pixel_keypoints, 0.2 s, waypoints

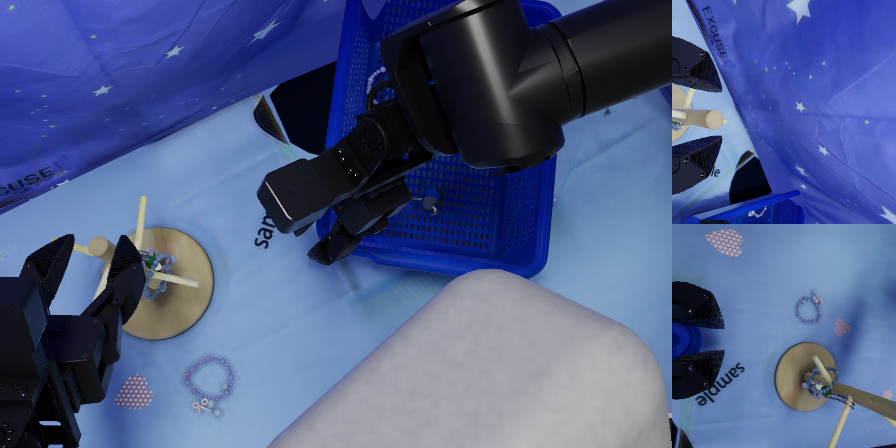R -30 18 880, -39 41 83, -53 -83 16, 22. L -224 19 753, 1 -65 76, 100 2 0, 44. Camera 1012, 0 -20 -98

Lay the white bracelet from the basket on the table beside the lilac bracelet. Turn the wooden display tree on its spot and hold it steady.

R528428515492524514473471516 L240679503302532504234536503
